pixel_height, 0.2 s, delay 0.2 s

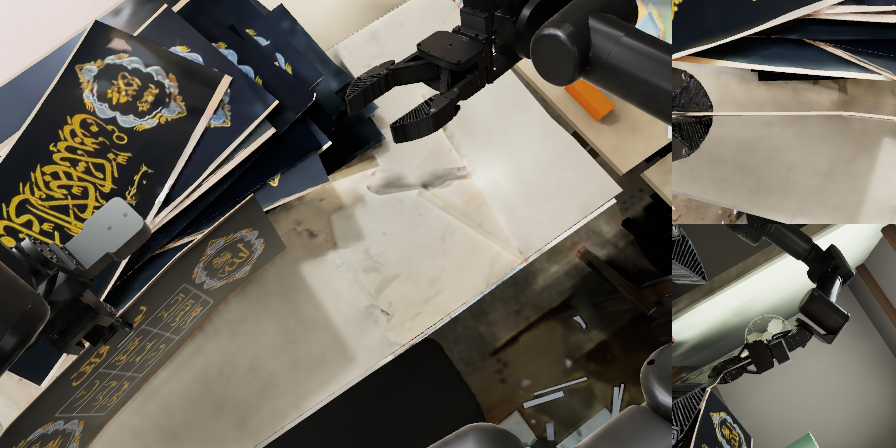R 42 642 296, -78 -13 -62, -59 51 63, 80. L -279 765 63, 8 100 -6, 73 -10 -68, 2. Camera 1021, 0 97 25, 100 0 0

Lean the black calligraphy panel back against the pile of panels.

R371119379500500500501 L117326256500500501498
